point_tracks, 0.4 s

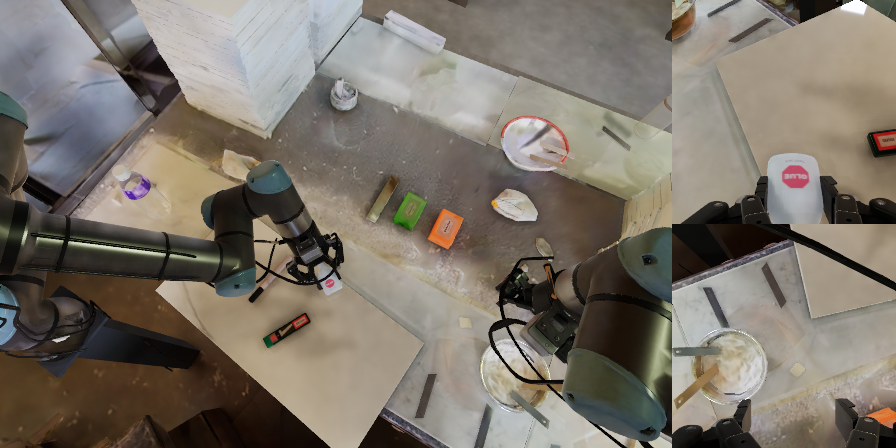R 319 164 622, 0 40 91, -64 -70 31, 72. L -19 133 863, 37 73 57, -88 48 -4, 46. Camera 907, 0 -41 -91
0: (559.8, 304.6, 0.512)
1: (542.1, 339.7, 0.608)
2: (499.3, 298.1, 0.636)
10: (307.5, 244.2, 0.795)
11: (316.2, 285.9, 0.861)
12: (340.3, 272.6, 0.864)

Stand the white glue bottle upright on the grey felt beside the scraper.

0: (559.8, 304.6, 0.512)
1: (542.1, 339.7, 0.608)
2: (499.3, 298.0, 0.636)
10: (300.6, 250.4, 0.770)
11: (324.9, 275.4, 0.858)
12: (334.1, 270.7, 0.851)
